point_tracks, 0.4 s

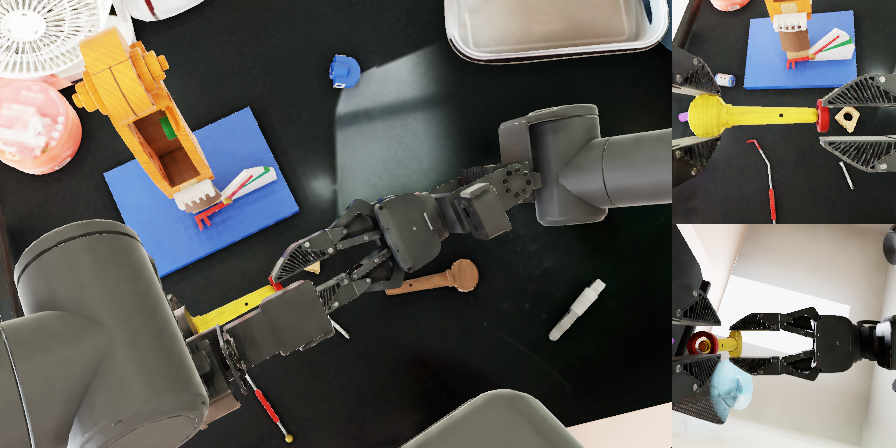R -49 60 752, -87 44 -20, -43 -90 -10, 27. L -151 110 735, -17 -2 99, 42 90 9, 39. Camera 928, 0 -18 -98
0: (390.2, 230.7, 0.776)
1: (296.9, 305.1, 0.754)
2: (276.2, 263.2, 0.750)
10: (175.8, 361.7, 0.617)
11: (194.3, 363.4, 0.738)
12: (167.8, 309.5, 0.733)

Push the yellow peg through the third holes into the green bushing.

0: (375.8, 237.5, 0.775)
1: (276.0, 300.3, 0.752)
2: (267.2, 282.4, 0.750)
10: (175.7, 361.7, 0.617)
11: (185.6, 345.7, 0.736)
12: (176.6, 327.4, 0.734)
